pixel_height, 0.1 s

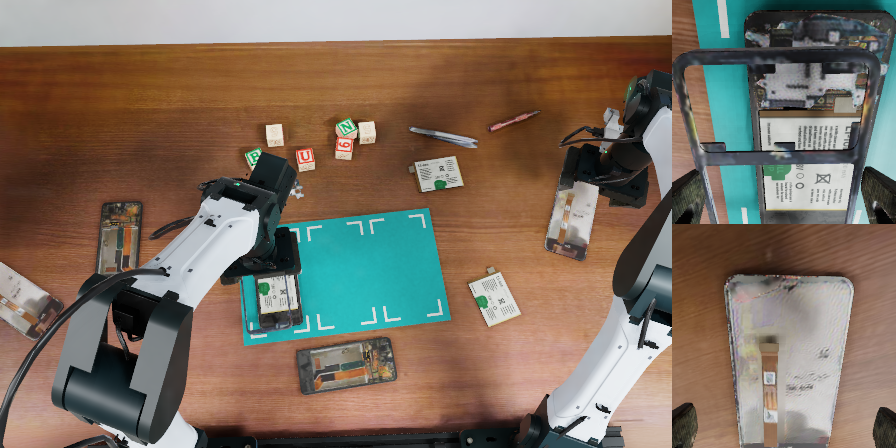R 437 849 378, 0 100 0, 94 0 -33, 84. L -104 853 241, -1 100 -3, 99 1 16, 73. Camera 907, 1 94 35, 100 -1 0

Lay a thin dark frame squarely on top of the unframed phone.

R588193057500500500501 L273264055503502498493
